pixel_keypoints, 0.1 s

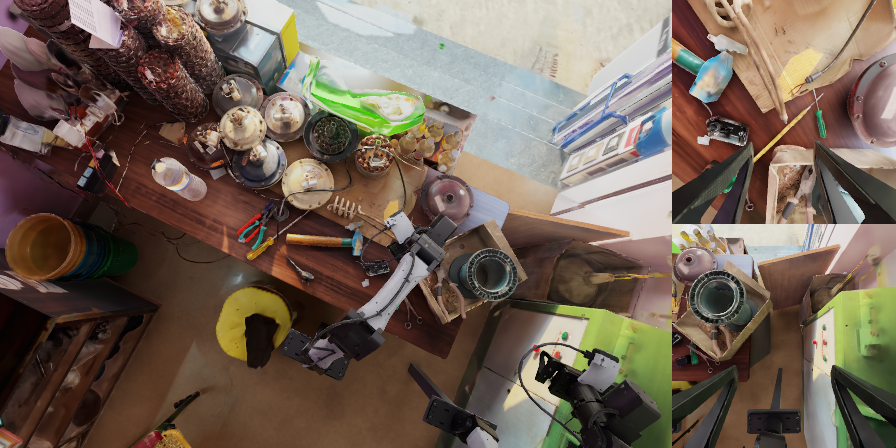R 527 326 854, 20 -30 93, 91 41 -6, 98. L 200 54 1080, -6 -8 99, 83 -56 1, 63. Camera 1196, 0 -15 -99

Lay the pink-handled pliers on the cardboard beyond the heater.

R749769500 L588554485592535484568551490
